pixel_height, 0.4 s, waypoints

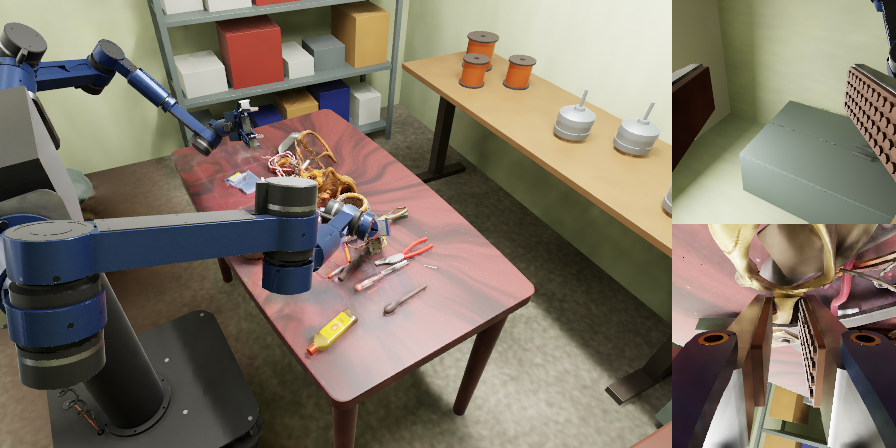R 121 877 955, 17 69 70, -98 20 5, 13. L -203 565 1025, 52 -45 -72, 17 88 -44, 59. Camera 918, 0 66 75, 100 0 0

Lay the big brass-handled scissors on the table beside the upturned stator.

R378231030500500500499 L257123351500500500501
